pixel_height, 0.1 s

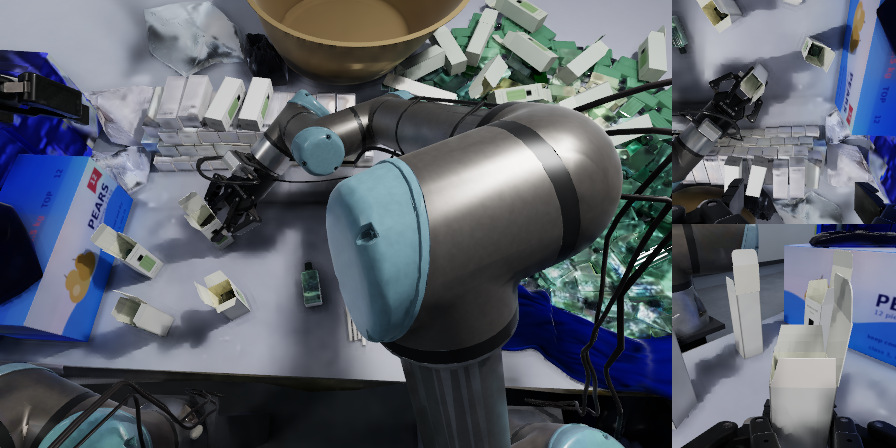R -261 695 319, -67 48 -56, -65 0 76, 40. L -349 354 314, 2 90 44, -100 0 5, 88. Camera 756, -2 90 43, 100 2 0

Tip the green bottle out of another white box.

R212228063500500500516
